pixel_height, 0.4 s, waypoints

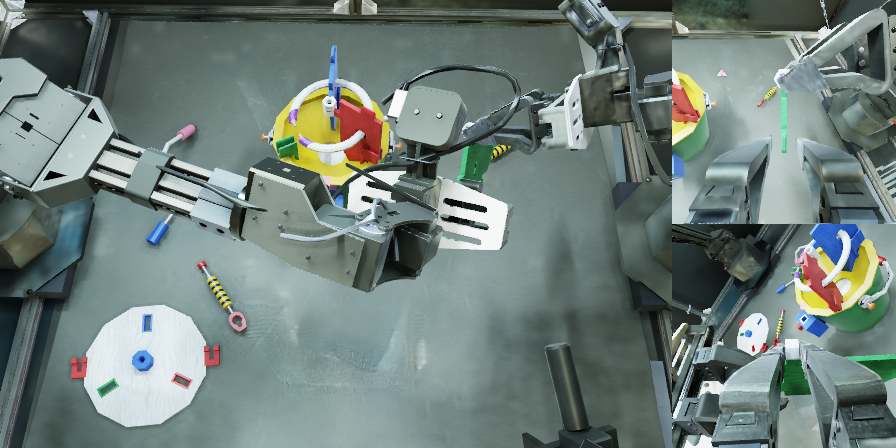R 139 551 375, -87 46 19, 46 62 63, 10. L 123 586 326, 47 62 63, 88 -28 -39, 23. Camera 836, -1 90 44, 100 1 0

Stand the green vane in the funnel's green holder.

R475131285500500500490 L465187232499498500501
